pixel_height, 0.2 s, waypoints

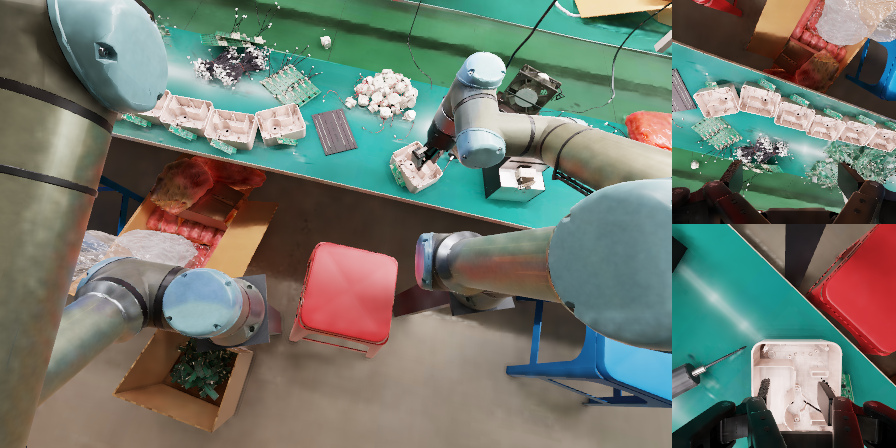R 291 717 450, 0 100 1, -86 1 -51, 47. L -308 366 423, -8 89 45, -99 -1 -15, 87. Camera 790, 6 94 35, 100 -7 0

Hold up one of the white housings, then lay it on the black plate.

R424164068499499500474
